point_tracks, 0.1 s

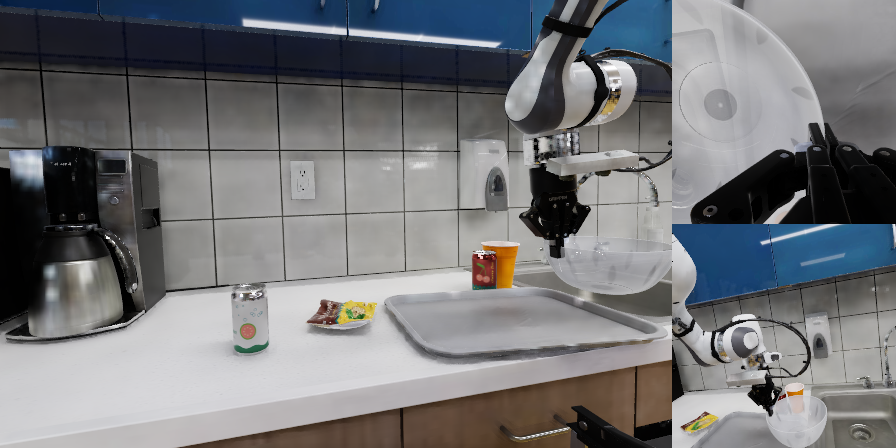R 426 52 630, 13 99 9, -99 13 -8, 5. Camera 234, -3 -100 -6
0: (553.1, 189.1, 0.619)
1: (563.3, 250.3, 0.631)
2: (551.2, 252.1, 0.629)

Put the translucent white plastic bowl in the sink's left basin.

0: (558.8, 192.7, 0.659)
1: (568.3, 250.9, 0.666)
2: (559.1, 252.1, 0.664)
